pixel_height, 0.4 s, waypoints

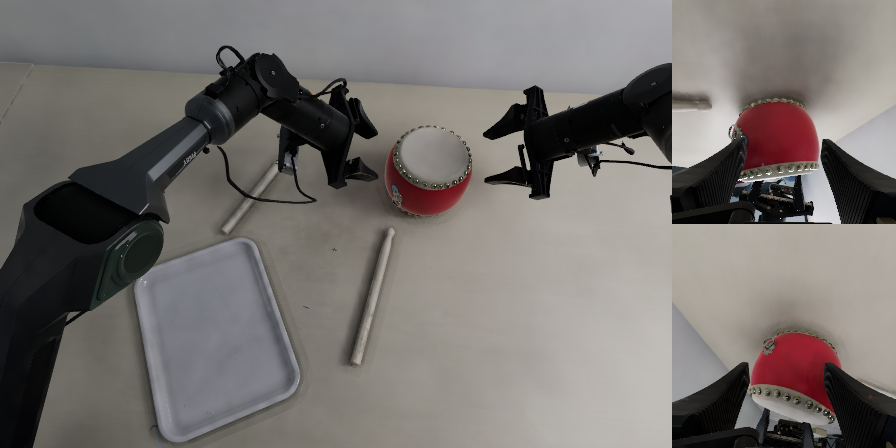R 252 522 402, -53 80 27, -5 28 -96, 68. L 50 527 412, 68 73 9, 3 -15 99, 70. Camera 619, 0 88 48, 100 0 0

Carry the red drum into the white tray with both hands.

R481170062493500500499 L374167061499502499499
